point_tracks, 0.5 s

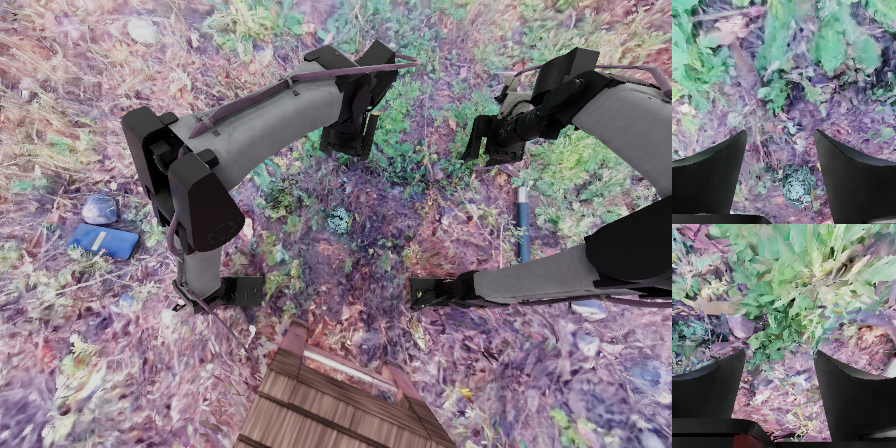R 397 -181 532, 2 -10 99, 99 10 -1, 73. L 24 -189 511, 7 -13 99, 97 22 -4, 72. Camera 550, 1 -20 -98
0: (515.6, 147.2, 0.413)
1: (459.9, 158.5, 0.533)
2: (492.7, 161.7, 0.532)
10: (343.5, 141.1, 0.392)
11: (361.4, 158.1, 0.509)
12: (328.5, 151.0, 0.513)

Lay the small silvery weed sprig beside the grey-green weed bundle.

0: (498.5, 153.8, 0.457)
1: (450.5, 163.4, 0.577)
2: (480.6, 166.4, 0.576)
10: (341.7, 151.1, 0.461)
11: (357.0, 166.8, 0.579)
12: (328.1, 159.5, 0.582)
